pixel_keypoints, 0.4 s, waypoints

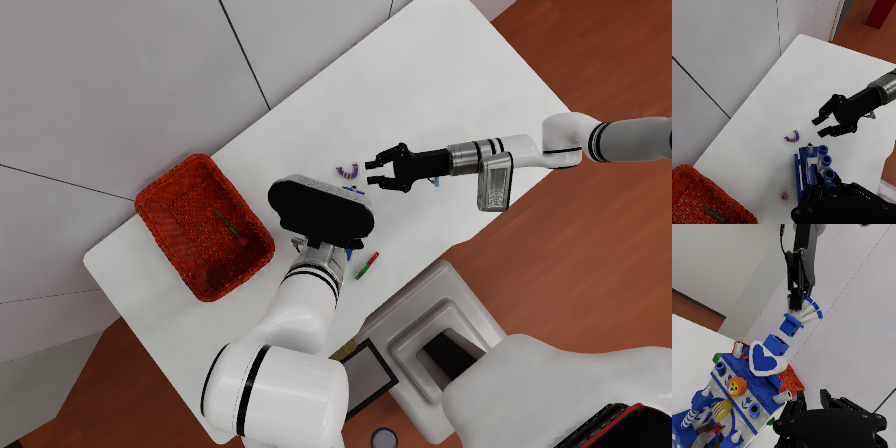R 68 -95 615, -98 12 14, -18 -83 -53, 23. L 8 -13 518, 17 -39 90, 95 32 -3, 12. Camera 825, 0 -9 -100

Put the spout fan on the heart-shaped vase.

R602409500538441502535405498 L491541516512492513500486513
